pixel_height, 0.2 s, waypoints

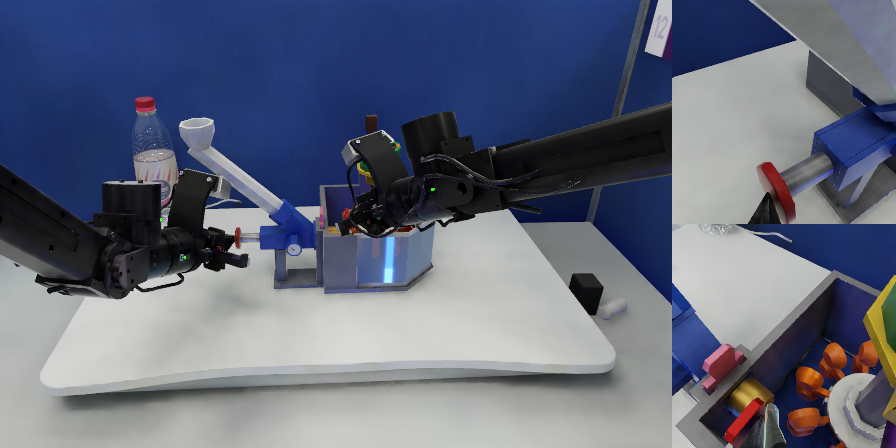R 28 345 659, -58 50 65, 75 1 66, 0. L -154 385 655, 45 34 83, 88 0 -48, 0. Camera 465, 0 48 88, 100 0 0

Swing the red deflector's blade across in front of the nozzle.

R356215121 L229241081500500500500
